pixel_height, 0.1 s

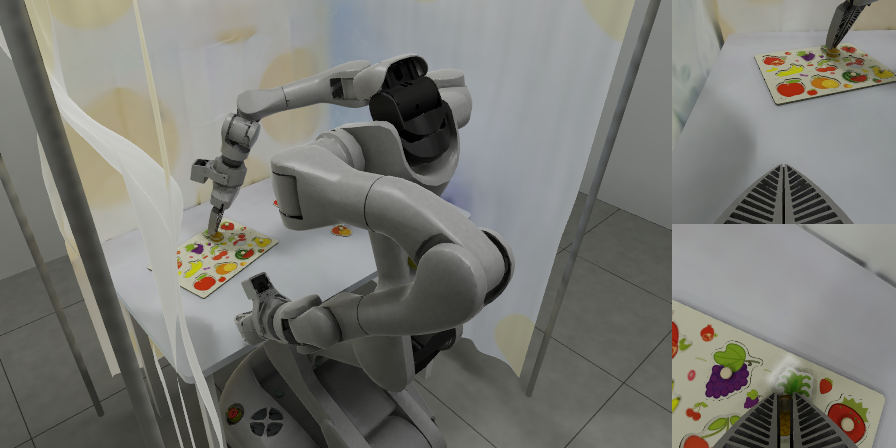R -351 861 1231, -33 94 6, 18 0 98, 10. L -211 834 845, -49 60 63, 79 0 62, 0. Base. Camera 895, 0 56 83, 100 0 0

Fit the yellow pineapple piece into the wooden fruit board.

R213230031500500500494 L241319061500500500500 B500500500
